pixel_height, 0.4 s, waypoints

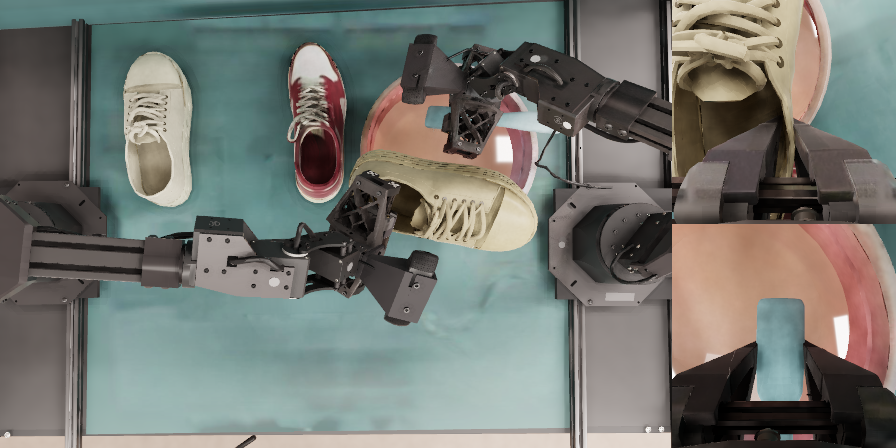R 183 773 191, -16 99 -4, 22 8 97, 30. L 74 663 29, 55 78 28, -26 48 -84, 3. Camera 854, 0 100 3, 100 0 0

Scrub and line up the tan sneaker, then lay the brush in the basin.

R464108126477513520470 L390214185494495502497
